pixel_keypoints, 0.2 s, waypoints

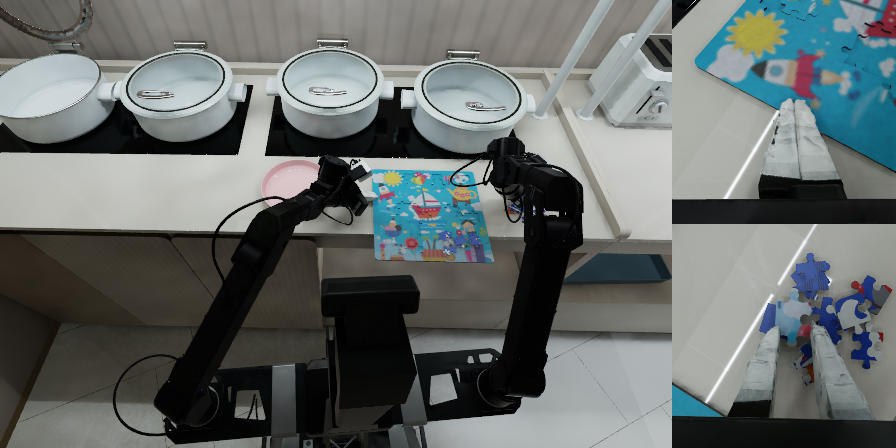R 496 -82 983, 58 14 80, 48 74 -47, 26. L 105 -79 999, 76 -7 65, 47 75 -47, 0. Camera 809, 0 -55 -84

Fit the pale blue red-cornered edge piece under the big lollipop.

R671445493671450495682463500 L505459500539462500535454500
